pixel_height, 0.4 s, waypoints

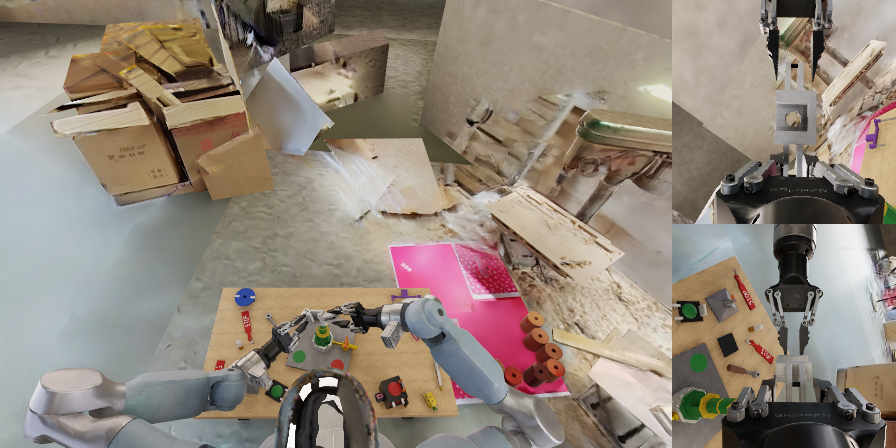R 11 933 475, -78 56 29, -41 -80 44, 41. L -70 985 499, 66 8 75, 40 81 -44, 20. Camera 1676, 2 74 68, 100 -2 0

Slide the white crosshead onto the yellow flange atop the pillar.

R330317739499501501501 L307318692500500500481
